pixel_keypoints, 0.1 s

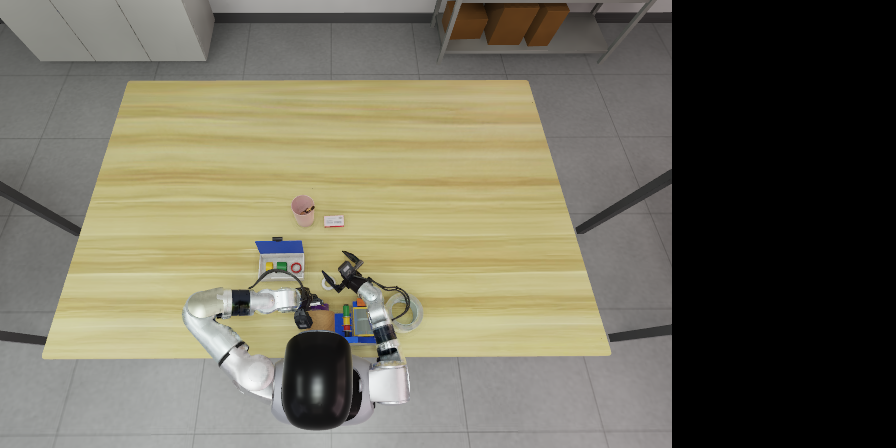R -4 122 1080, -64 -51 58, -72 67 -20, 84. L -64 217 989, 35 20 91, 93 -20 -31, 12. Camera 1101, 0 -40 -92

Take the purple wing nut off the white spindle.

R525593500 L449616514479613502472615504
